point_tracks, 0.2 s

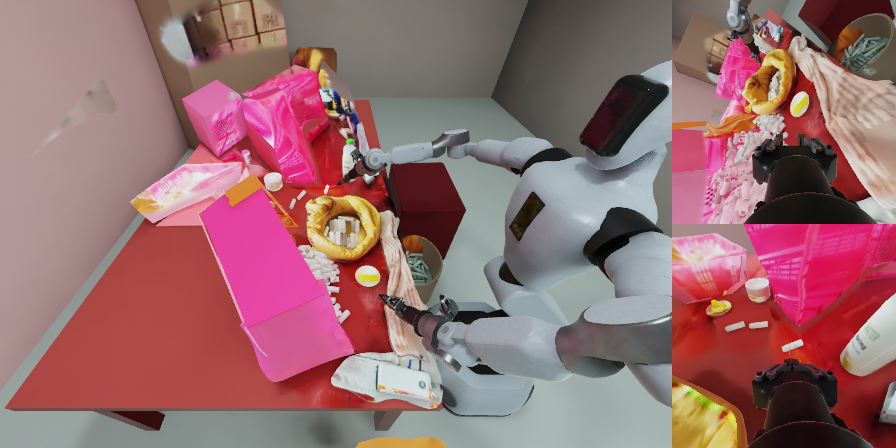R 9 -214 1457, -58 28 77, 53 -59 61, 1. L 158 249 902, -46 -12 88, 59 70 41, 29. Camera 948, 0 -72 -70
0: (351.5, 175.1, 1.365)
1: (336.6, 185.4, 1.451)
2: (338.7, 183.5, 1.464)
10: (408.3, 313.5, 0.796)
11: (386.9, 302.8, 0.912)
12: (379.4, 294.3, 0.892)

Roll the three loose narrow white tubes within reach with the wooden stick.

0: (354.8, 175.7, 1.360)
1: (339.8, 186.0, 1.446)
2: (341.7, 184.2, 1.458)
10: (408.3, 313.6, 0.796)
11: (387.1, 303.1, 0.912)
12: (379.3, 294.2, 0.891)
